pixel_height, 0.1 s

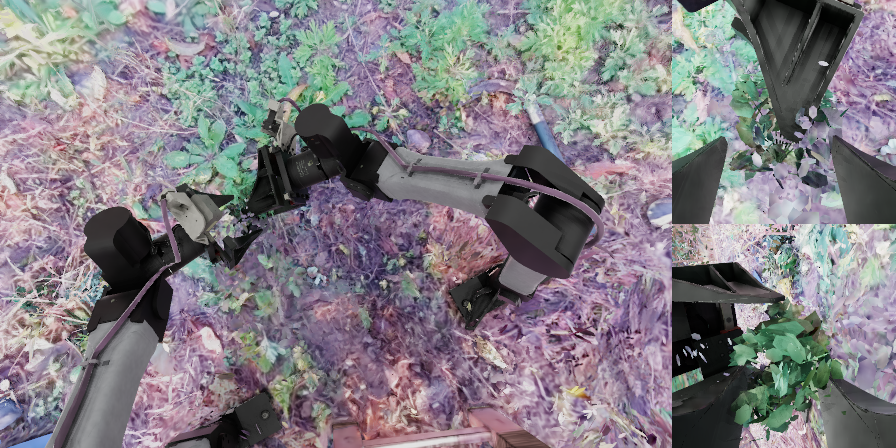R -147 624 134, -91 32 -25, 29 94 17, 49. L -170 619 124, 72 32 62, 66 -1 -76, 78. Camera 940, -1 99 17, 100 1 0

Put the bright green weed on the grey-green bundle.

R253208323502499502456 L247210325501501499501
